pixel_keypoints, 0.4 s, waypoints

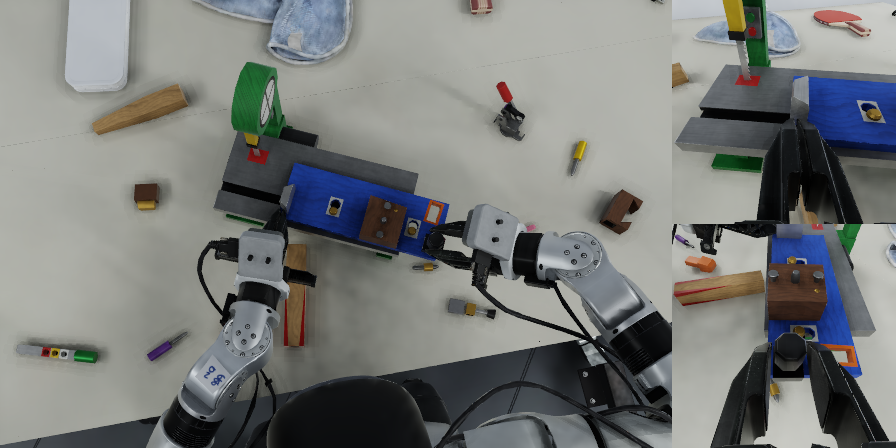R 124 22 846, -84 -11 54, 27 -93 23, 21. L -71 -8 870, 18 -84 51, 98 18 -5, 0. Camera 926, 0 -26 -97

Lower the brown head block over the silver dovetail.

R711551489607563488618498492 L411643487443514488428510488
